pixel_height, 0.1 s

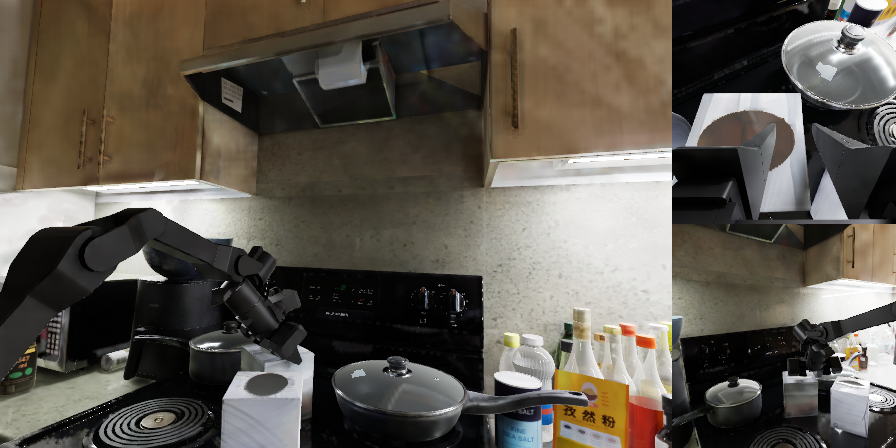R -85 212 704, 54 75 39, 58 0 -81, 42. Camera 340, 0 -8 100, 100 -3 0

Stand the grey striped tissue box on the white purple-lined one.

R291357126500500500496
